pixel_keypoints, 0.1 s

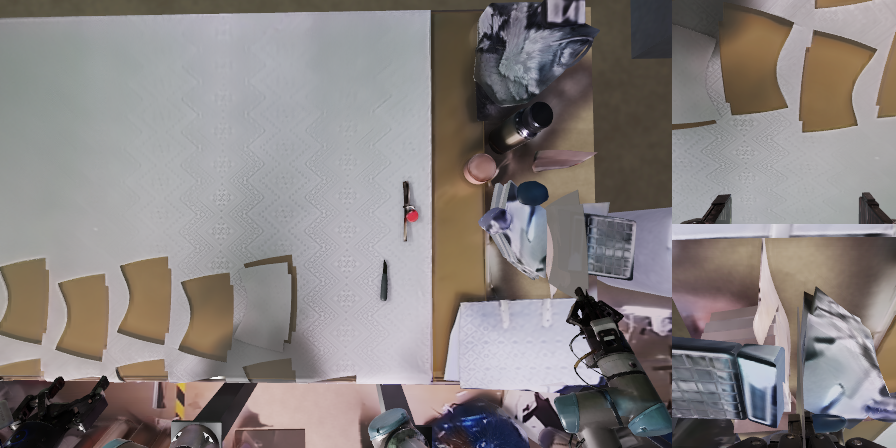R 635 178 930, 0 -75 67, -100 3 3, 3. L -515 316 733, 3 -45 89, -100 2 4, 88. Camera 1150, -3 -3 -100

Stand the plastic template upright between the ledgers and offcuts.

R761665524741601523736600522
